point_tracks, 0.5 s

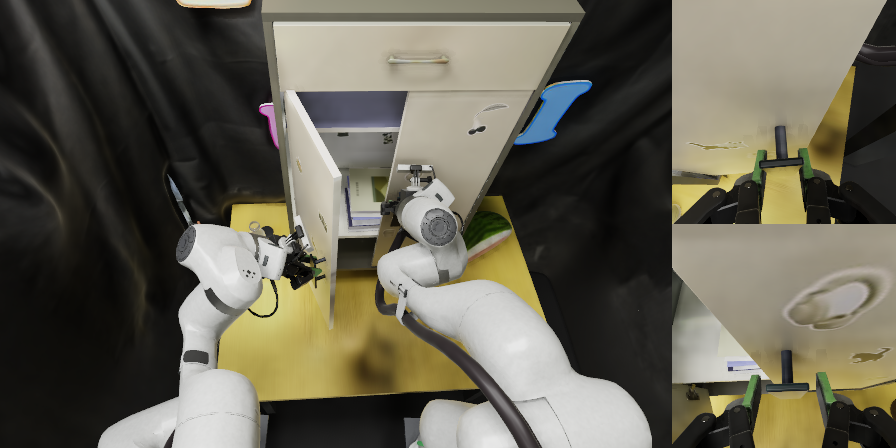R 175 -52 1095, -5 -17 98, 100 -2 5, 54. L -56 101 988, 63 19 75, 36 79 -50, 32. Camera 1443, 3 -54 -84
0: (411.6, 210.8, 0.977)
1: (387.6, 204.8, 1.093)
2: (414.9, 204.2, 1.097)
10: (276.5, 259.6, 0.897)
11: (316.6, 274.9, 0.975)
12: (309.5, 257.0, 1.001)

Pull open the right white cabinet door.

0: (411.9, 208.6, 0.976)
1: (397.5, 202.1, 1.093)
2: (405.0, 201.9, 1.094)
10: (243.6, 250.6, 0.903)
11: (284.4, 270.6, 0.974)
12: (284.5, 263.0, 0.985)
